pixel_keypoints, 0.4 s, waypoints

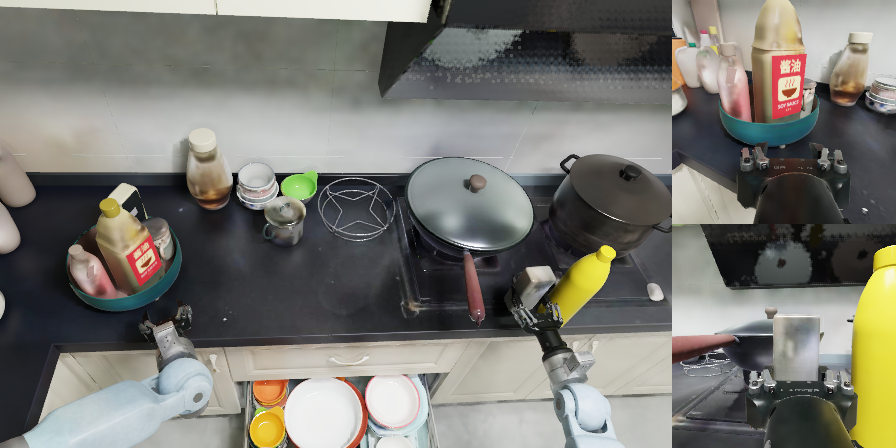R 473 158 1140, -14 -77 63, 99 -6 15, 64. L -412 194 1081, -46 -35 82, 88 -33 35, 68. Camera 1070, 7 -64 -76

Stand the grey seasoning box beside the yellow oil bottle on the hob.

R701669525673605526689603521 L330661521340610519301636515
